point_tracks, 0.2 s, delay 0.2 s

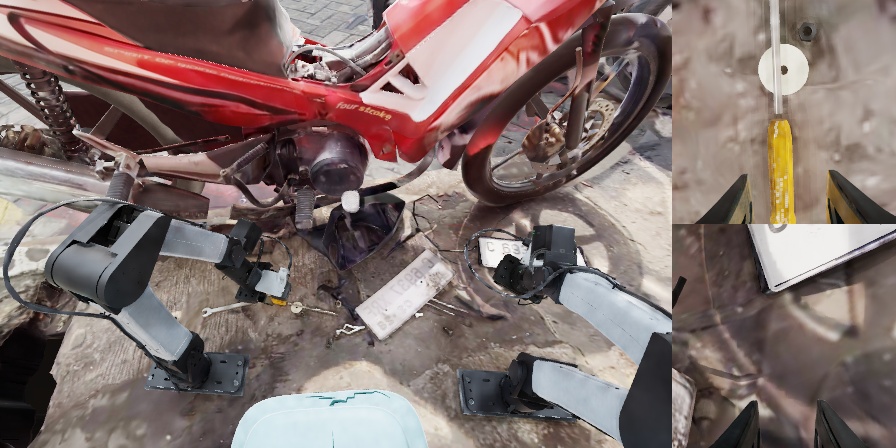R 403 128 734, 9 14 99, 84 52 -15, 29. L -169 188 811, 38 59 71, -26 81 -53, 37. Camera 834, -4 -55 -83
0: (531.8, 279.3, 0.616)
1: (495.2, 272.1, 0.738)
2: (514.0, 283.1, 0.730)
10: (245.0, 273.8, 0.725)
11: (268.0, 305.5, 0.796)
12: (275.9, 285.4, 0.826)

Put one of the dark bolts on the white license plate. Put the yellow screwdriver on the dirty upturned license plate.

0: (509.7, 292.5, 0.589)
1: (470.2, 298.7, 0.702)
2: (490.8, 295.0, 0.706)
10: (245.0, 273.8, 0.725)
11: (268.0, 305.6, 0.795)
12: (276.0, 285.2, 0.826)
